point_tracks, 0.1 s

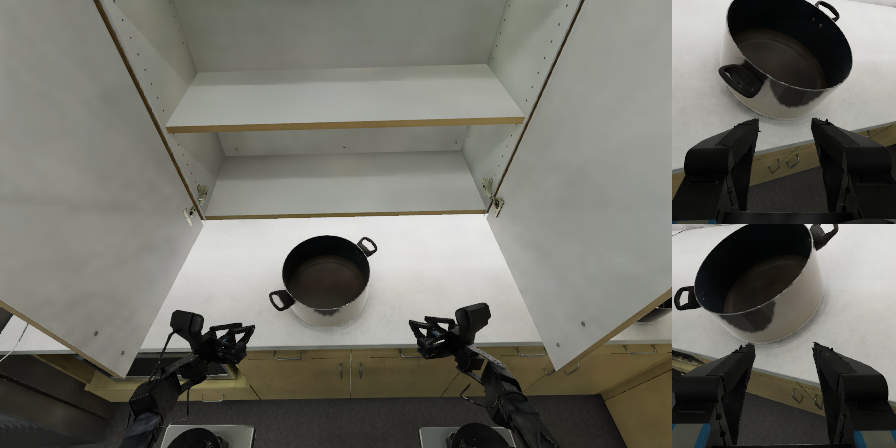R 211 243 826, -45 -25 86, 89 -5 45, 45. L -225 254 816, 46 -28 84, 87 -3 -49, 40. Camera 1077, -3 -67 -74
0: (457.4, 349.4, 0.723)
1: (410.4, 324.0, 0.811)
2: (430.5, 319.2, 0.841)
10: (206.2, 357.3, 0.715)
11: (254.0, 328.7, 0.801)
12: (236.0, 325.7, 0.830)

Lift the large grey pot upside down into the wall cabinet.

0: (451.8, 339.5, 0.759)
1: (406.5, 314.9, 0.842)
2: (425.1, 312.2, 0.876)
10: (208.0, 356.6, 0.736)
11: (255.2, 328.0, 0.818)
12: (238.6, 327.3, 0.852)
